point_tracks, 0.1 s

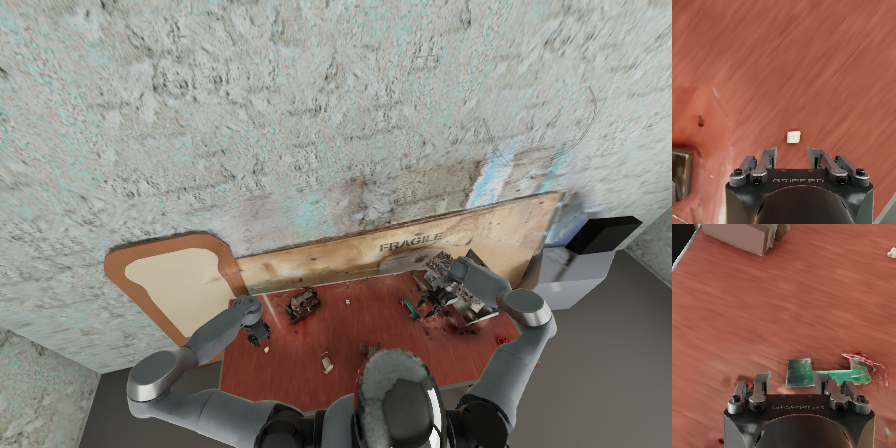R 391 405 1289, -43 75 50, -40 -65 64, 51. L -309 513 1215, 3 69 72, -75 50 -44, 38. Camera 1293, -3 -69 -72
0: (437.5, 296.1, 1.229)
1: (426.3, 319.3, 1.266)
2: (417.0, 306.1, 1.311)
10: (257.8, 331.3, 1.128)
11: (258.4, 347.5, 1.202)
12: (270.0, 338.3, 1.228)

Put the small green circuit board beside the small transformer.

0: (436.5, 294.9, 1.234)
1: (425.5, 318.2, 1.270)
2: (416.0, 304.8, 1.317)
10: (257.8, 331.4, 1.128)
11: (258.4, 347.5, 1.202)
12: (270.0, 338.3, 1.228)
